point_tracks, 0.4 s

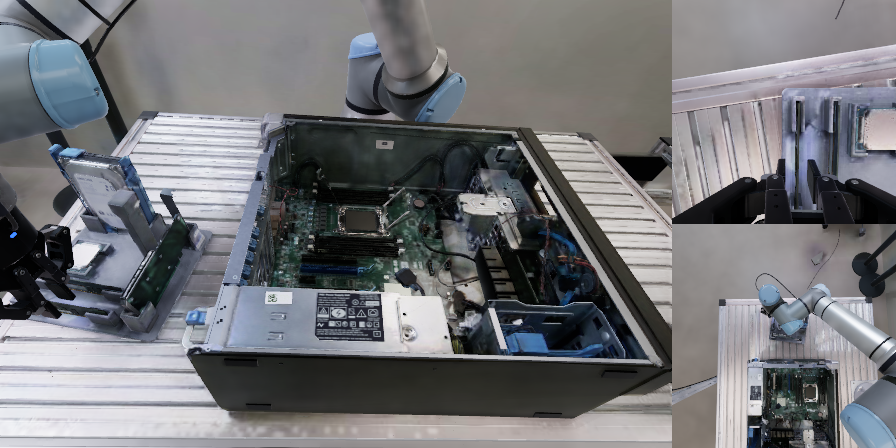R -379 106 469, -5 69 72, 16 -71 69, 24. Camera 476, 6 -69 -72
0: (-0.6, 244.9, 0.383)
1: (44.8, 316.6, 0.454)
2: (68.2, 288.4, 0.485)

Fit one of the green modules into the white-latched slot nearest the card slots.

0: (3.3, 248.5, 0.388)
1: (47.5, 319.1, 0.459)
2: (70.7, 290.7, 0.490)
